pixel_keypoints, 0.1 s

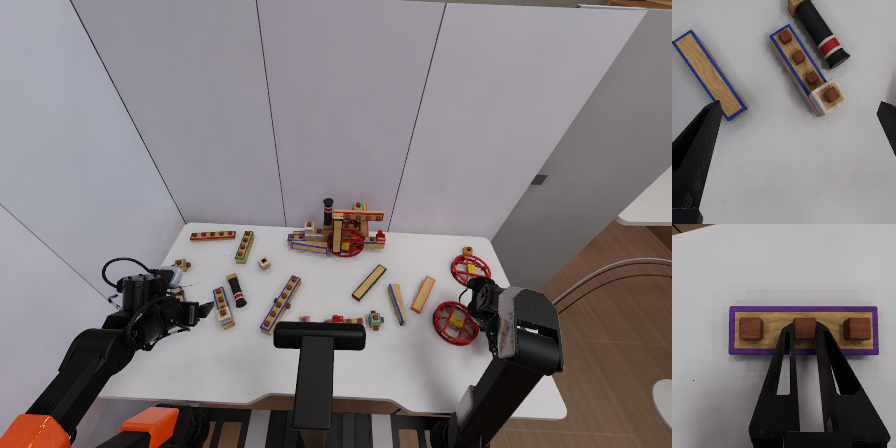R 487 342 779, 65 65 39, -29 69 -67, 13. L -354 192 678, 1 0 100, 100 7 -1, 97. Camera 808, 4 -69 -72

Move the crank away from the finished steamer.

R654649499672671504674694493 L325642500
